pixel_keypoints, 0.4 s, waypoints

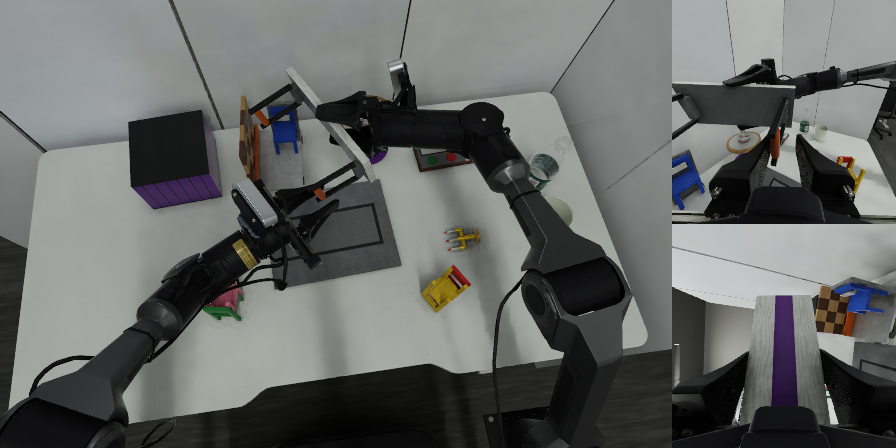R -7 -154 681, -97 -9 23, 20 22 95, 84. L -19 -40 661, 81 -54 22, 59 75 -31, 31. Camera 860, 0 -37 -93

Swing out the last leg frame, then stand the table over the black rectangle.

R573355499489331513502368490 L431543488510500485489457487
